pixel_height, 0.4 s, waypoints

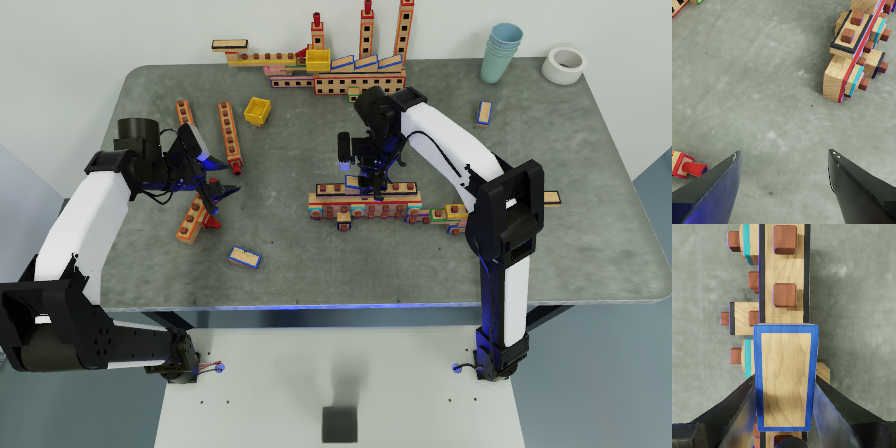R 49 712 483, -27 96 -1, -2 0 100, 31. L -223 644 458, 59 69 43, 49 12 -86, 53. Camera 823, -1 88 48, 100 1 0

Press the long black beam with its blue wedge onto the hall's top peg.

R362187106501500499469 L229178179500500500501
